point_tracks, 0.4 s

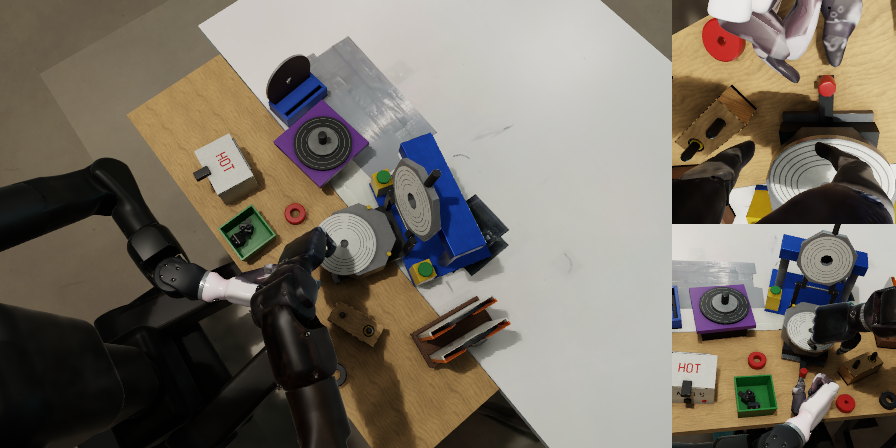R -38 83 819, 19 38 91, -26 -87 42, 42, tips -19 78 183, -19 136 191, -27 87 128, -44 92 126, -64 97 121. L -80 97 889, 73 -54 42, 66 72 -22, 29, tips -2 102 164, -4 155 169, 13 111 115, 30 104 112, 46 110 111. Camera 917, -1 -27 -96
0: (296.9, 248.2, 0.710)
1: (319.2, 286.4, 0.806)
2: (310.8, 254.6, 0.832)
3: (-0.019, 0.078, 0.183)
4: (-0.019, 0.136, 0.191)
5: (-0.027, 0.087, 0.128)
6: (-0.044, 0.092, 0.126)
7: (-0.064, 0.097, 0.121)
10: (244.7, 312.4, 0.839)
11: (303.0, 283.5, 0.884)
12: (286.8, 264.6, 0.894)
13: (-0.002, 0.102, 0.164)
14: (-0.004, 0.155, 0.169)
15: (0.013, 0.111, 0.115)
16: (0.030, 0.104, 0.112)
17: (0.046, 0.110, 0.111)

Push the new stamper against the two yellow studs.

0: (292.7, 247.1, 0.715)
1: (318.0, 286.9, 0.808)
2: (308.7, 251.9, 0.838)
10: (244.7, 311.2, 0.840)
11: (303.7, 283.3, 0.885)
12: (285.8, 262.5, 0.896)
